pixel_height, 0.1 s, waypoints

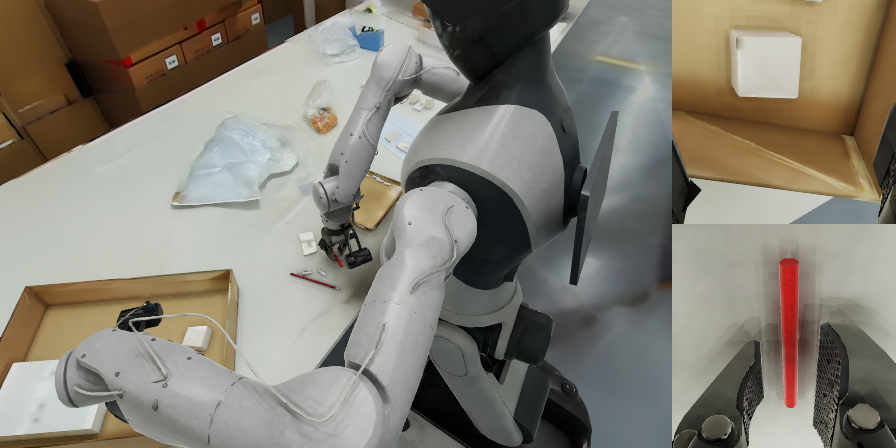R -3 860 660, 0 100 1, -89 0 -45, 22. L -314 718 263, -9 95 31, 96 0 28, 79. Camera 874, 0 74 67, 100 0 0

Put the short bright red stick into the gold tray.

R336254013500500500499 L172374161503500501501
